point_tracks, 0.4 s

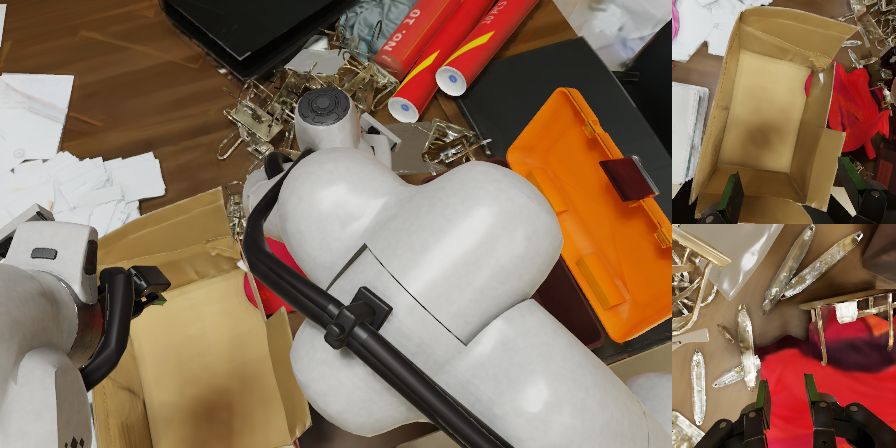R 11 -30 1108, 8 36 93, 77 57 -28, 36. L -236 113 695, 4 16 99, 74 -67 8, 88. Camera 1049, 0 -46 -89
0: (337.0, 179.1, 0.996)
1: (330.1, 198.8, 1.116)
2: (354.1, 216.4, 1.100)
10: (79.6, 324.5, 0.577)
11: (163.7, 291.7, 0.699)
12: (91.1, 356.8, 0.691)

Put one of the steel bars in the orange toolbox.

0: (326.1, 162.8, 1.020)
1: (323.7, 184.3, 1.139)
2: (343.7, 200.5, 1.123)
10: (79.7, 324.4, 0.577)
11: (163.6, 291.6, 0.699)
12: (91.4, 356.5, 0.691)
